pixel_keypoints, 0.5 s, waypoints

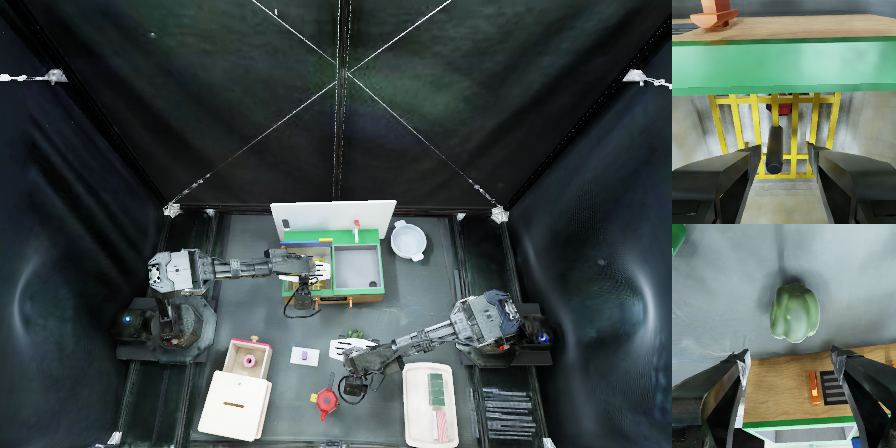R 64 343 1118, 4 10 99, -99 -13 5, 62. L -95 155 1227, -3 24 97, -100 0 -3, 35. Camera 1239, 2 -44 -90

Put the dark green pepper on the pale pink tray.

R522689500536678500507672500 L470565496469572497475572496
